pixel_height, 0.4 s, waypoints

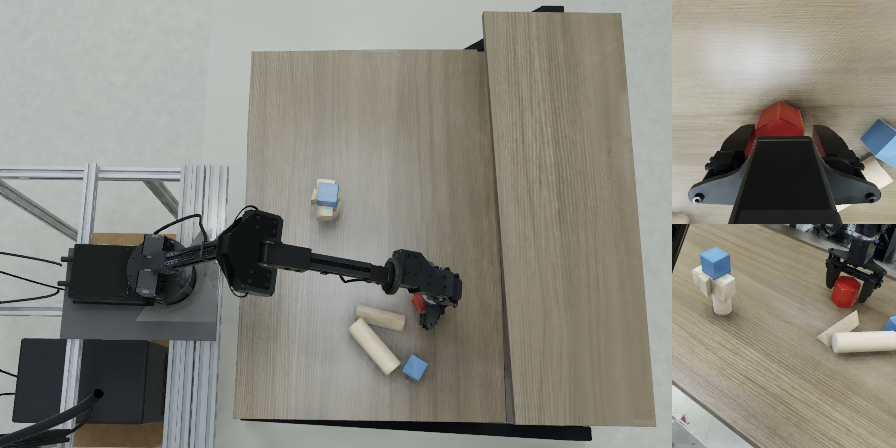R 139 1162 159, -2 100 -1, -2 -1 -100, 55. Camera 1198, 0 97 24, 100 0 0

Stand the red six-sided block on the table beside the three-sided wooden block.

R431294094500499498501
